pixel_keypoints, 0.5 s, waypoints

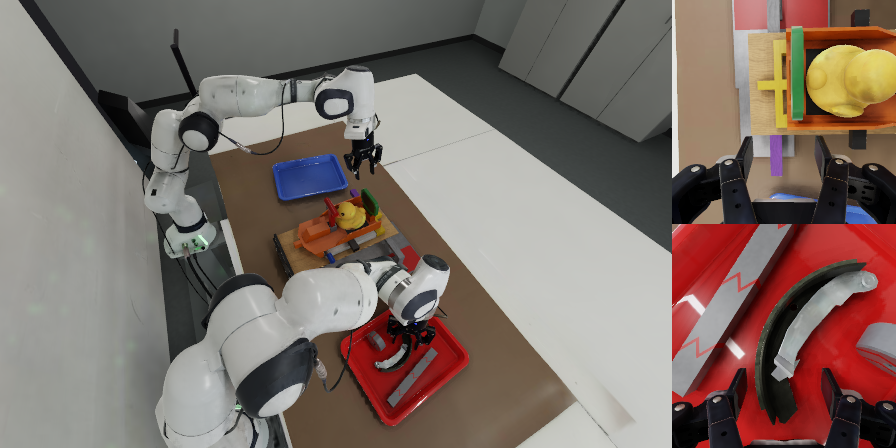R 220 382 882, -10 84 54, -96 -22 17, 66. L 104 -179 994, 12 75 65, -90 36 -24, 57. Camera 951, 0 -61 -79

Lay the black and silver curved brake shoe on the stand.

R577641500580683501556673499 L523377558514426553534415555
